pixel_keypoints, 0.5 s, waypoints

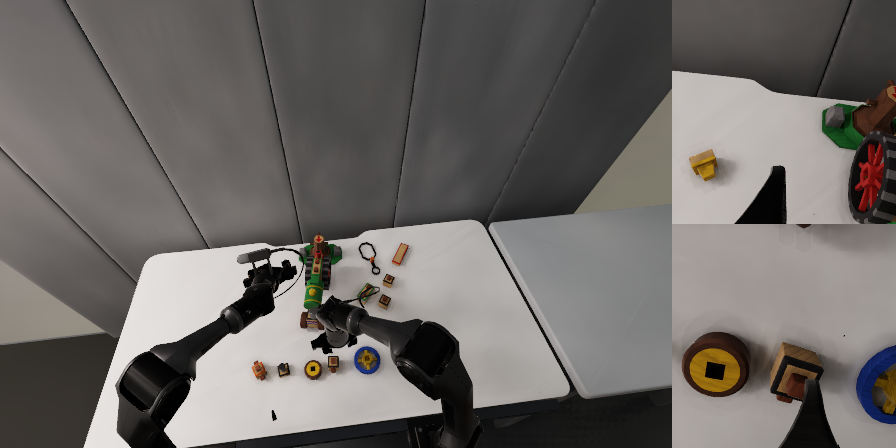R 10 345 916, 7 61 79, 95 -27 12, 45. L -182 124 936, -6 -24 97, 97 -25 0, 69. Camera 1007, -3 -65 -76

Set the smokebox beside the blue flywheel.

R495660520484693508509694496 L432589500455557500422569500
